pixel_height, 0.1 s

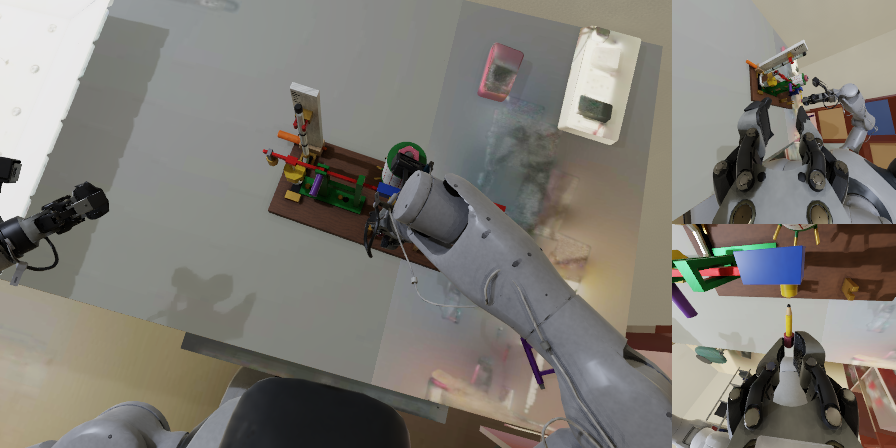R 88 847 170, -21 97 8, 91 23 -35, 12. L -395 727 203, 80 24 55, 44 -86 -26, 32. Camera 1031, 0 98 21, 100 0 0

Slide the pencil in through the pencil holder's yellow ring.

R382230185500500502488 L099198304500500500501
